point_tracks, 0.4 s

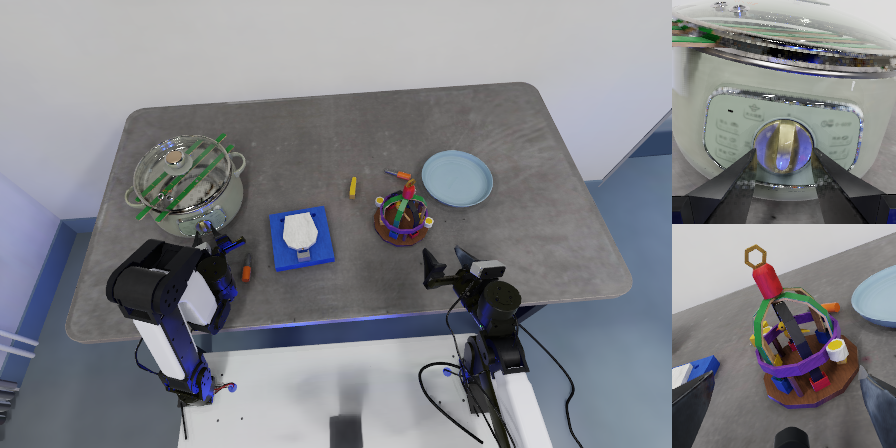R 235 61 836, -35 -69 64, 88 -1 47, 88. L -319 20 926, -40 -72 57, 89 -45 6, 34. Camera 891, -2 -50 -87
0: (473.7, 295.7, 0.759)
1: (423.3, 253.0, 0.810)
2: (460.1, 250.7, 0.861)
10: (216.8, 270.8, 0.858)
11: (215.8, 227.2, 0.928)
12: (195.8, 237.1, 0.924)

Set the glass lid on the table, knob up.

10: (216.3, 279.0, 0.833)
11: (223.0, 230.8, 0.906)
12: (189.0, 247.1, 0.901)
